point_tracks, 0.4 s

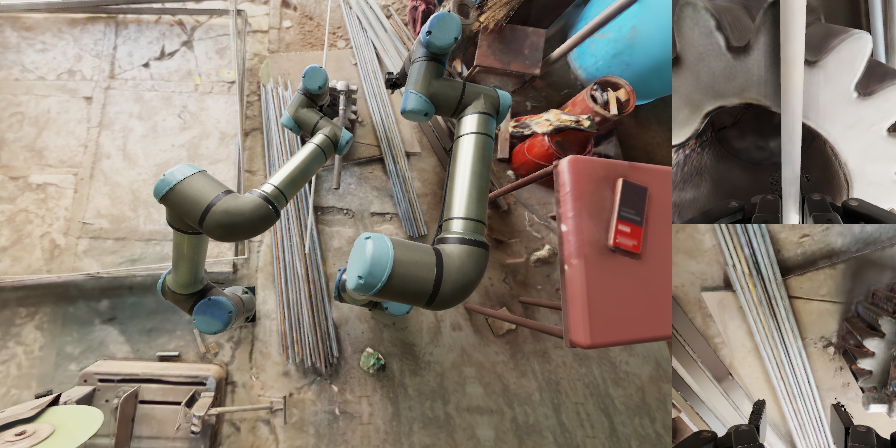R 206 -422 829, -2 -13 99, -100 -7 -3, 48. L -61 -470 1042, -1 -20 98, -100 -8 -3, 13. Camera 1080, 5 -16 -99
0: (413.1, 74.1, 0.710)
1: (411.7, 91.6, 0.830)
2: (390.5, 89.7, 0.828)
10: (319.1, 97.6, 0.925)
11: (316.6, 105.5, 1.042)
12: (324.8, 106.3, 1.043)

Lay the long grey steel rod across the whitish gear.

0: (413.0, 74.1, 0.710)
1: (411.8, 91.6, 0.830)
2: (390.4, 89.7, 0.828)
10: (319.1, 97.6, 0.925)
11: (314.5, 105.3, 1.042)
12: (326.9, 106.5, 1.043)
